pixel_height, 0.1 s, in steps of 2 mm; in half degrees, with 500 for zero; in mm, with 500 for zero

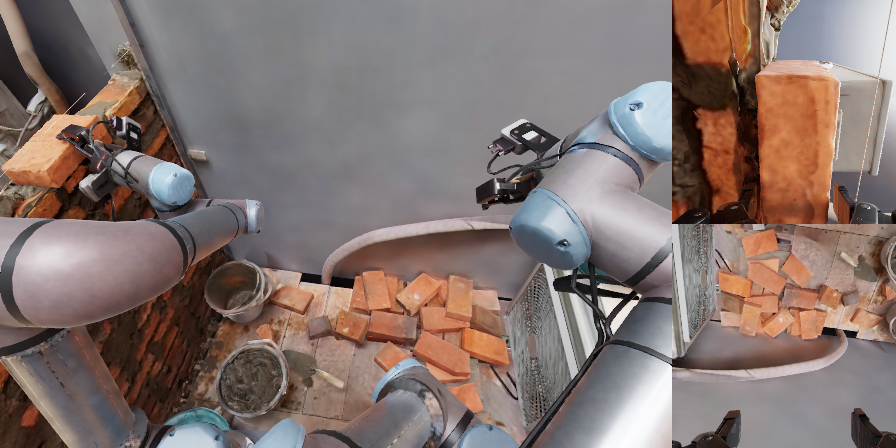R 295 477 428, -1 88 47, -100 -2 2, 88. L -597 487 627, -89 3 45, -3 -100 0, 65. Camera 1493, -2 78 63, 100 3 0

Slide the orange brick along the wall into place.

L082148502500500500499
